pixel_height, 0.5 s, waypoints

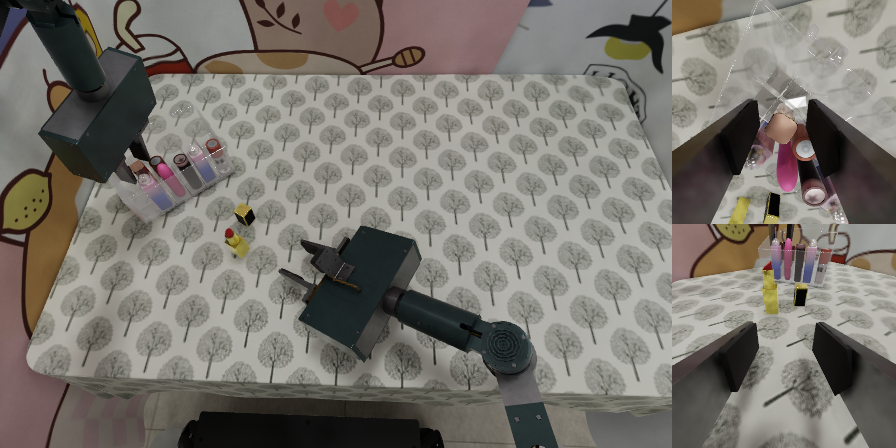R -64 483 194, -77 42 48, 53 0 85, 45. L -329 448 346, -21 98 4, 22 1 97, 37. Camera 527, -2 88 47, 100 2 0

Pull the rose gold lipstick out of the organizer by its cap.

R300262044500500500501 L133163082500500500463
